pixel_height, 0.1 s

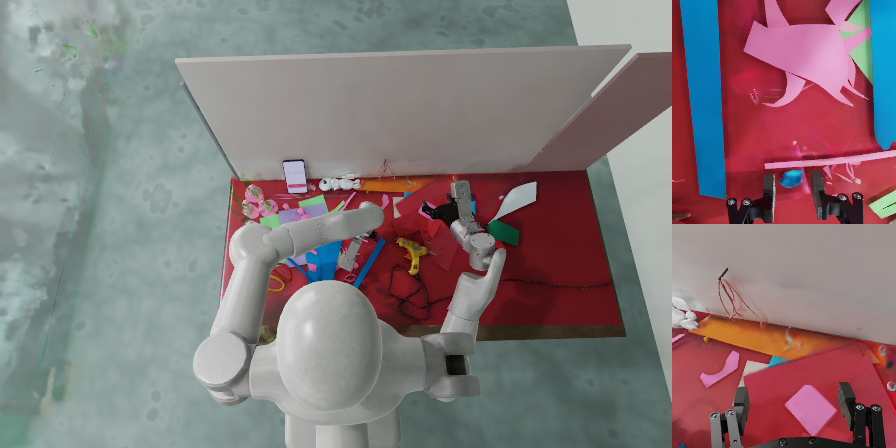R 296 1139 432, -25 58 77, 95 2 30, 71. L 77 1314 377, 4 99 10, -91 0 40, 29. Camera 1337, -1 95 30, 100 1 0

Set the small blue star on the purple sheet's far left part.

L364235021500500500499
